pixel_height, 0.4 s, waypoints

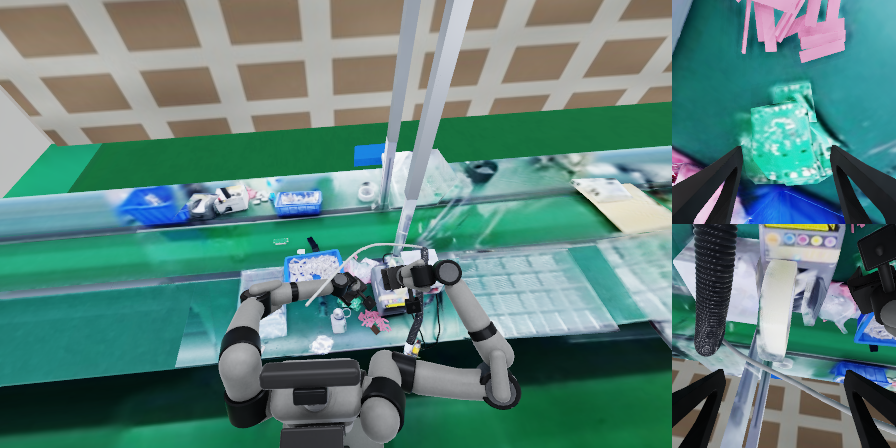R 194 848 465, 5 86 51, -98 13 -13, 89. L 36 1128 514, -1 100 1, -71 0 -70, 67. Camera 1160, -2 78 63, 100 3 0

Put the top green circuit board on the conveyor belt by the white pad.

R401275312500500500499 L352298025500499499501
